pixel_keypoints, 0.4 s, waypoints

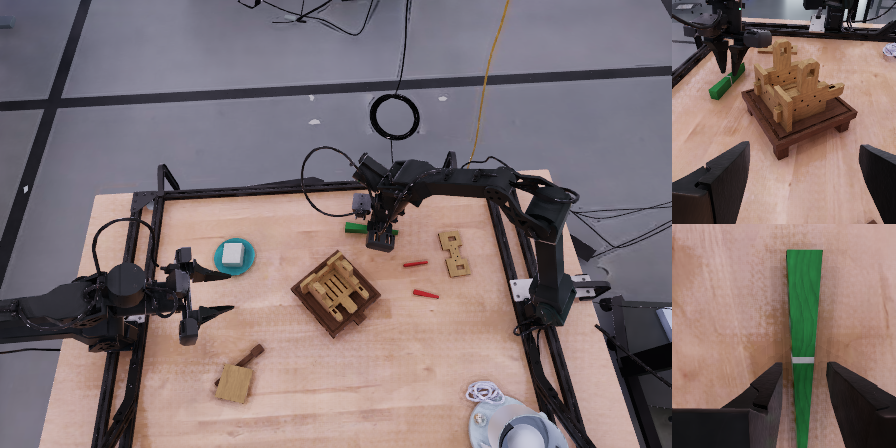R 92 4 1068, -25 39 89, 12 -89 43, 22. L -216 134 854, 91 -2 42, 22 87 -44, 59. Camera 996, -1 -44 -90

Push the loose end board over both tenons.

R583453474562504473563472479 L325610500393629501388576498
